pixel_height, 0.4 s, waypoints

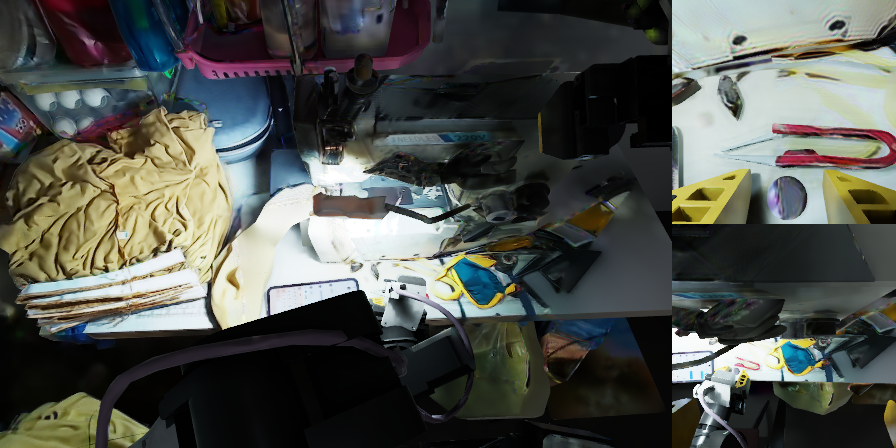R 256 253 243, -3 88 48, 100 0 7, 94. L 116 636 203, 12 59 80, 99 0 -15, 36. Camera 649, 2 87 50, 100 -3 0

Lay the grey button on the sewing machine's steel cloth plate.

R610133396 L399300031502500495476
